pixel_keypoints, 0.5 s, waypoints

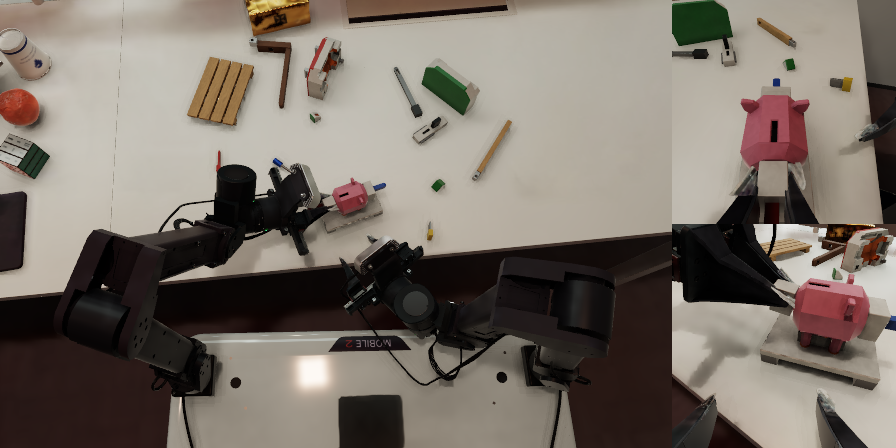R 42 52 888, -59 -59 54, 78 -60 20, 60. L -20 -36 893, 86 -17 49, 35 88 -32, 18. Camera 902, -1 -33 -95

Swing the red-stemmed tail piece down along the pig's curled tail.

R566609500505564499540522501 L428492517492479507488464500
